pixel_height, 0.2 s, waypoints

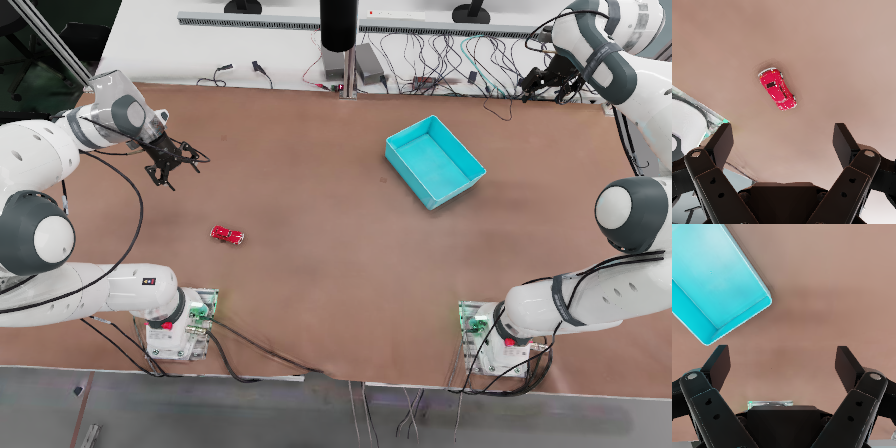R 589 711 695, 2 100 -4, 100 -3 -3, 88. L -466 896 540, 23 94 -25, 68 3 73, 88. Camera 1127, 1 92 40, 100 -1 0

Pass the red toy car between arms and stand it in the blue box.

L193201176499468493500
